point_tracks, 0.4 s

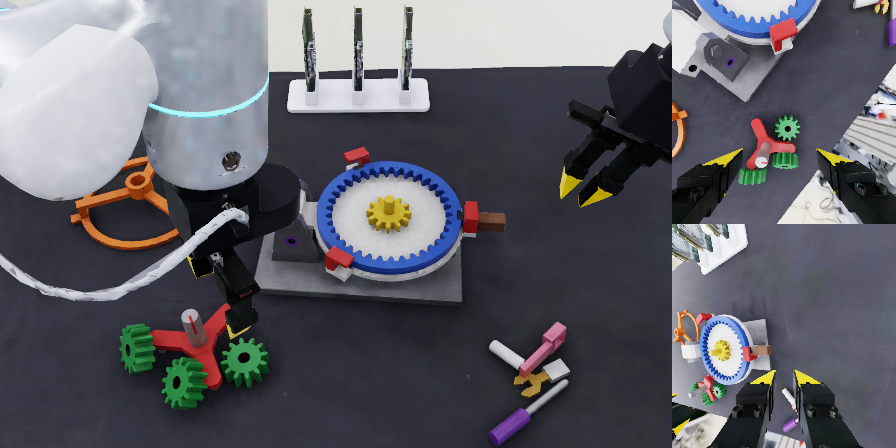R 263 -36 727, -36 61 71, 92 37 15, 19. L -121 75 683, -6 70 72, 52 63 -57, 81. Camera 686, -3 -66 -75
0: (653.8, 110.5, 0.642)
1: (561.5, 183.9, 0.724)
2: (592.7, 197.6, 0.729)
10: (209.6, 214.0, 0.597)
11: (239.8, 332.5, 0.654)
12: (198.3, 263.8, 0.711)

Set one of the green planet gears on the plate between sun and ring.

0: (712.3, 122.9, 0.614)
1: (606.5, 190.6, 0.701)
2: (636.6, 201.1, 0.711)
10: (230.8, 249.7, 0.615)
11: (244.3, 356.8, 0.676)
12: (215.6, 299.6, 0.722)
